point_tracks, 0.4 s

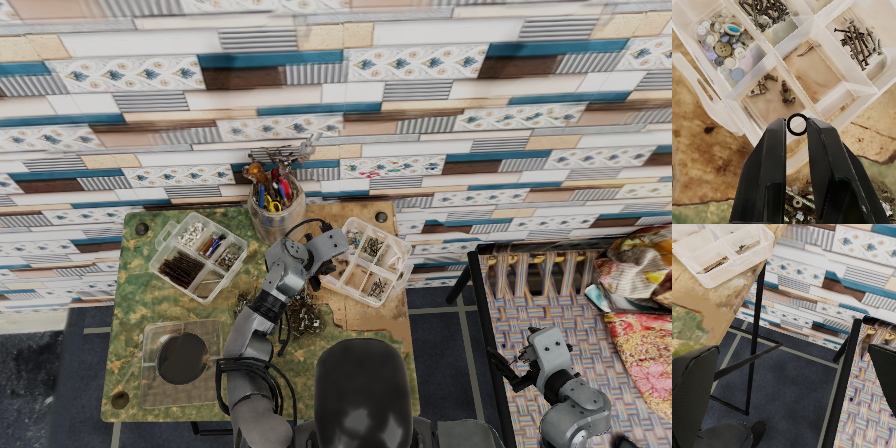R 311 208 911, -37 -40 84, 91 -35 23, 82. L -10 88 1086, 50 18 85, 40 82 -41, 11. Camera 1095, 1 -45 -89
0: (563.6, 387.8, 0.811)
1: (488.9, 354.2, 0.900)
2: (537.0, 330.8, 0.923)
10: (298.7, 259.5, 0.984)
11: (334.1, 272.8, 1.079)
12: (328.1, 260.0, 1.092)

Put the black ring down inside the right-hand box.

0: (563.7, 387.8, 0.811)
1: (489.0, 354.2, 0.900)
2: (537.1, 330.9, 0.923)
10: (305.1, 252.5, 1.008)
11: (338.4, 266.0, 1.104)
12: (334.1, 256.2, 1.114)
